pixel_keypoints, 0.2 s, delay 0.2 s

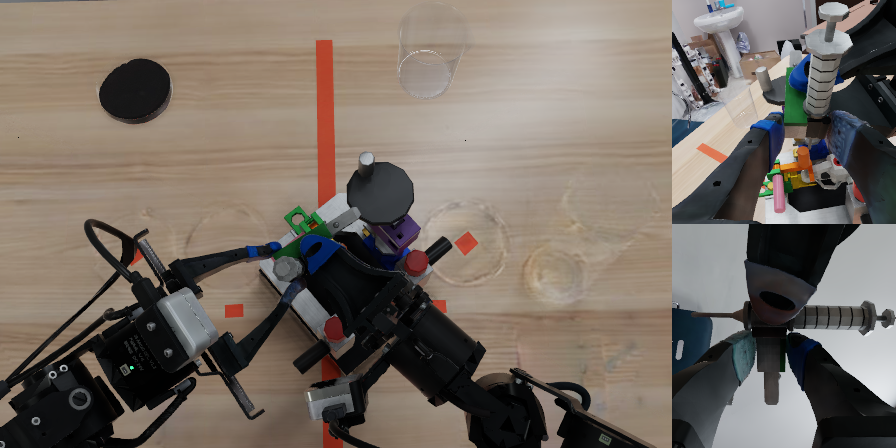R -20 16 610, -74 -66 11, -11 -4 -99, 20. L -39 33 610, 82 -53 20, 55 83 -7, 26. Camera 816, 0 -30 -95

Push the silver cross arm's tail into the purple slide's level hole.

R596693494486539507477538481 L321690500459579502445547498
